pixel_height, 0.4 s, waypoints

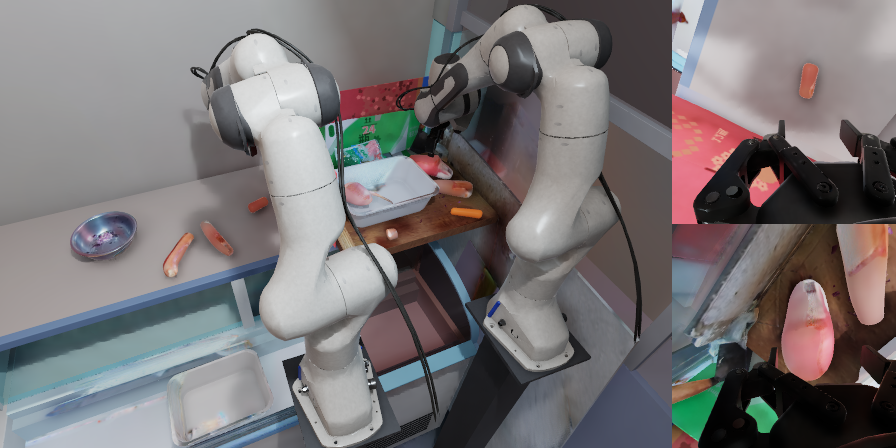R 338 829 1214, 10 98 18, -46 21 -86, 88. L -233 774 1082, -2 100 1, -77 -2 64, 61. Camera 1422, 0 70 71, 100 0 0

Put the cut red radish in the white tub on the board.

R435148593500500500500 L258179558499515498501
